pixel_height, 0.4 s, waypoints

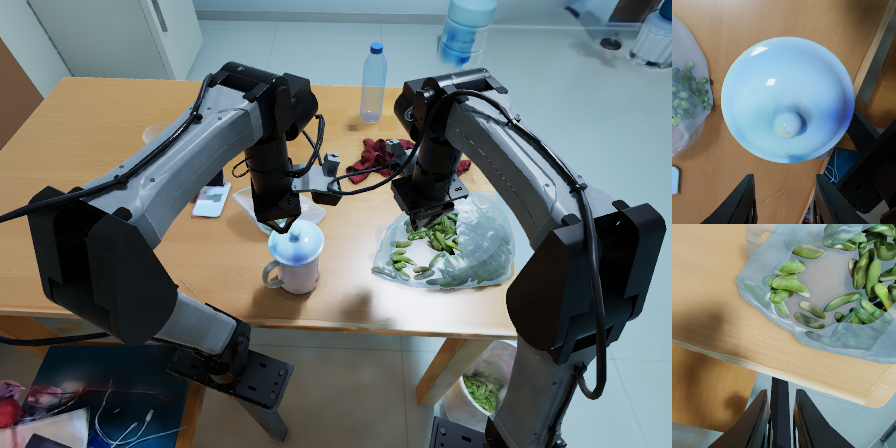R 143 510 384, 0 100 -1, 94 0 34, 15. L -89 500 382, 2 100 2, 20 2 -98, 33. Camera 698, 0 80 60, 100 0 0

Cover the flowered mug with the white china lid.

R419222188500500500501 L266218211504503500501
